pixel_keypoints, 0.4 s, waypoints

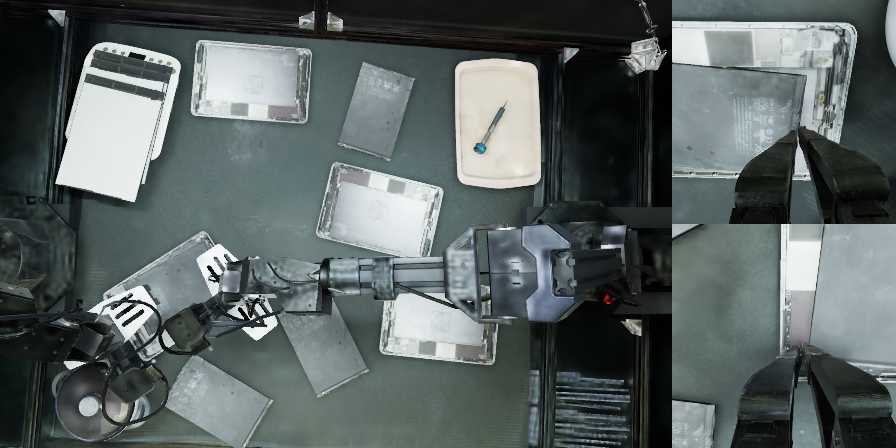R -179 122 805, -37 25 90, -58 -81 -1, 0. L -333 148 789, -1 9 100, -81 58 -6, 0. Camera 840, 6 -7 -100

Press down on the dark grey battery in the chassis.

R407597504398618503391604503 L264646500295639500305628500
